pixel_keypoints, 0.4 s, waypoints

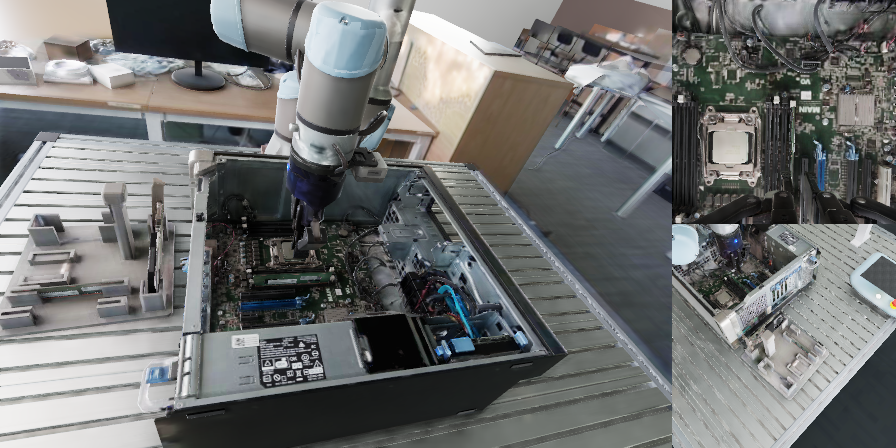R -55 35 535, -22 73 64, 22 68 -70, 12. Camera 505, 22 -73 -64

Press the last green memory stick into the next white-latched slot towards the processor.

R448314296436434338440461319
